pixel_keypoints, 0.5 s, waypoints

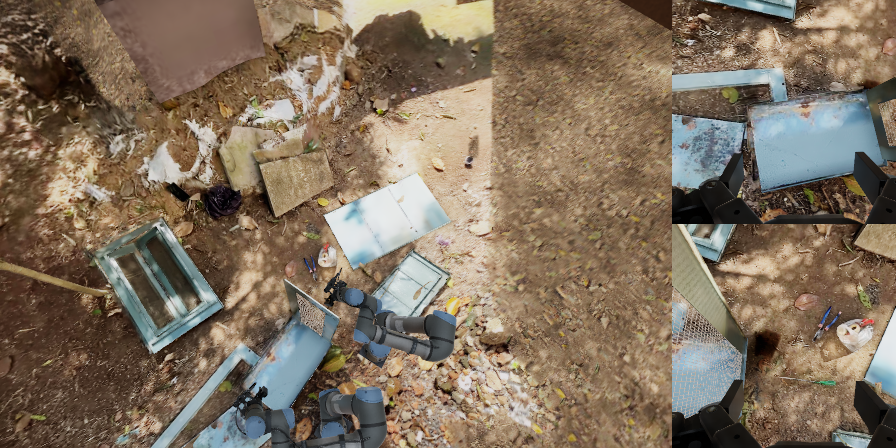R -30 367 1807, -39 11 91, 55 -76 33, 87. L -394 822 1606, -26 8 96, 69 -68 24, 87. Camera 2518, 0 -41 -91

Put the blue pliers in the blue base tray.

L413758523426729520407752527
